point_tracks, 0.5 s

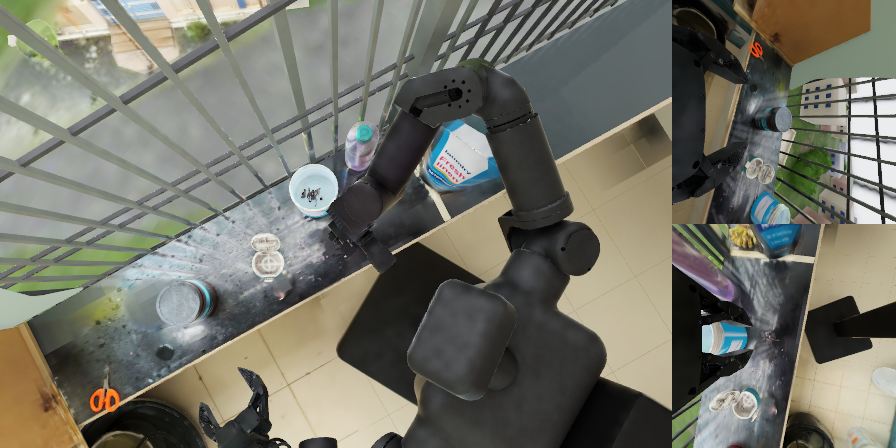R 24 9 1280, -4 7 100, -77 64 -8, 44. L -258 350 1149, -57 -52 64, 73 -67 10, 103. Camera 1407, 0 -9 -100
0: (348.7, 224.1, 1.160)
1: (355.5, 219.3, 1.282)
2: (335.7, 235.8, 1.277)
10: (244.3, 423.2, 1.073)
11: (240.5, 362.3, 1.155)
12: (198.5, 401.5, 1.143)

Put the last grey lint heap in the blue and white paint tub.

0: (350.5, 230.0, 1.257)
1: (358.8, 226.2, 1.378)
2: (339.7, 241.1, 1.375)
